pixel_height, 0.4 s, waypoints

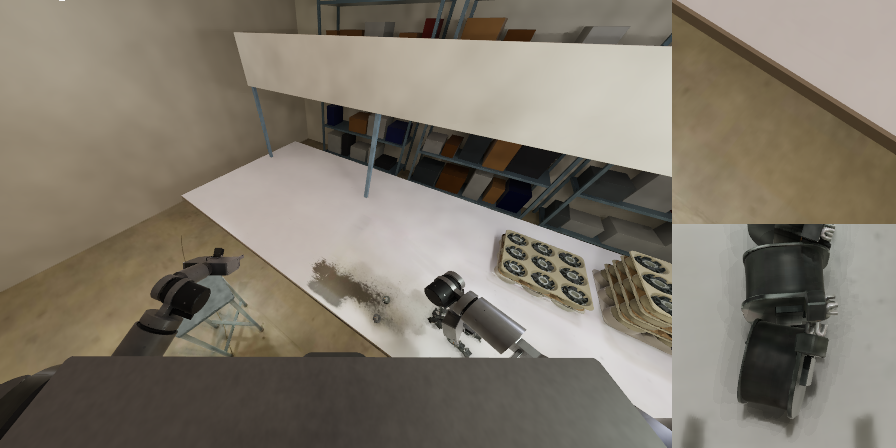R 478 813 186, 34 88 -33, -71 0 -71, 56. L -421 646 428, 1 66 75, 100 -1 -1, 78. Base. Camera 890, 0 72 69, 100 -1 0

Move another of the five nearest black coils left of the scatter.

R458343022497506498490 L231257244500500500499 B500500500
